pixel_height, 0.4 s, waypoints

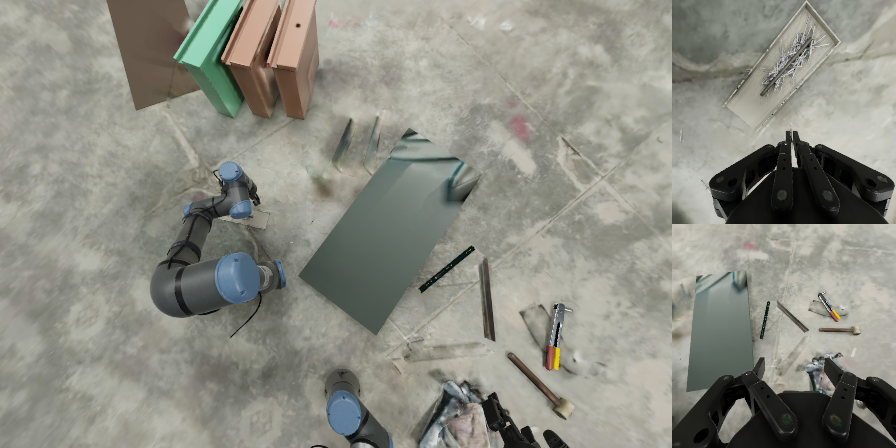R 392 674 -295, 35 89 31, 70 -2 -72, 87. L -370 1164 366, 0 100 0, -50 0 86, 6. Camera 1230, 0 98 20, 100 0 0

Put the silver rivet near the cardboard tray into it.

R508411556500500500501 L257214049501536501494
